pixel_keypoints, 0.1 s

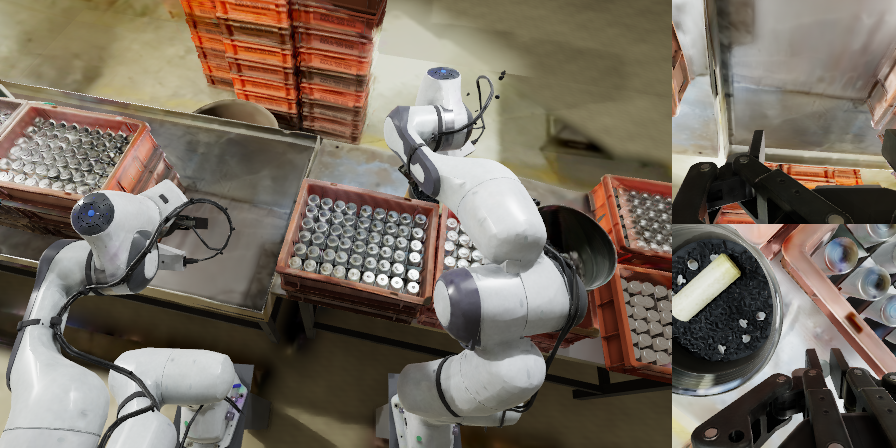R 225 -125 1057, 1 56 83, -82 48 -32, 13. L -376 -3 918, 2 4 100, -100 -7 3, 88. Camera 1192, 1 -49 -87

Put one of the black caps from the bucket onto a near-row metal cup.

R575398490573443485567447491
